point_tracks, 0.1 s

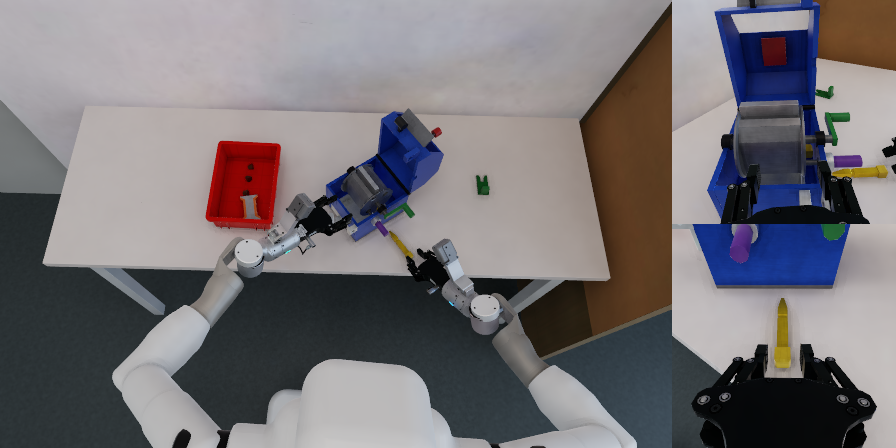R 205 85 1306, -49 -46 74, 83 -51 23, 29. L 11 -38 1232, 79 -44 43, 59 74 -32, 55. Camera 1267, 1 -40 -92
0: (445.3, 281.9, 1.217)
1: (407.7, 261.6, 1.300)
2: (422.6, 251.7, 1.311)
10: (300.3, 230.6, 1.180)
11: (349.5, 219.7, 1.220)
12: (331.3, 197.5, 1.244)

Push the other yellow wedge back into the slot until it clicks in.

0: (441.1, 281.5, 1.235)
1: (404.0, 261.7, 1.318)
2: (419.1, 251.7, 1.329)
10: (300.3, 230.5, 1.180)
11: (349.7, 219.9, 1.220)
12: (331.2, 197.3, 1.244)
